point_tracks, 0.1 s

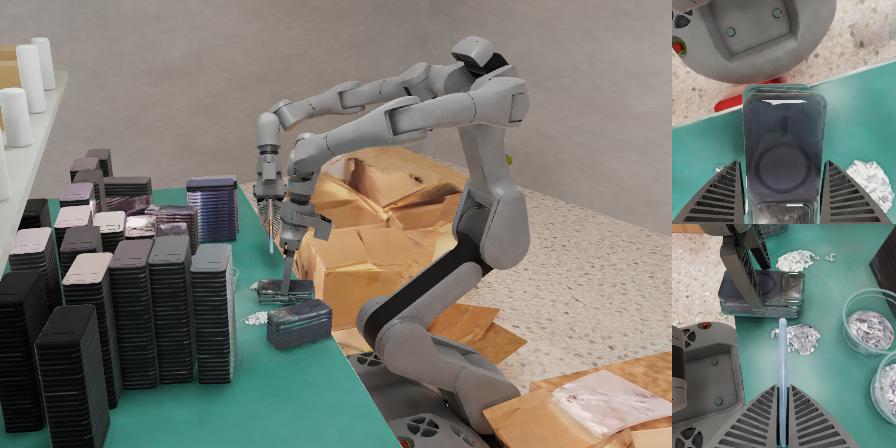R -191 32 2065, 4 98 -17, -100 3 -8, 7. L -136 160 1904, -18 92 34, -1 35 -94, 78. Camera 855, 0 -94 -34
0: (270.2, 195.2, 2.085)
1: (275.9, 234.8, 2.066)
2: (266.7, 235.1, 2.064)
10: (292.9, 242.4, 1.863)
11: (284.6, 290.6, 1.858)
12: (287.4, 275.2, 1.950)

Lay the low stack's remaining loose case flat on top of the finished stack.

0: (270.2, 195.2, 2.085)
1: (274.6, 234.9, 2.066)
2: (267.8, 235.1, 2.064)
10: (292.9, 242.4, 1.863)
11: (284.9, 289.2, 1.866)
12: (287.1, 276.4, 1.943)
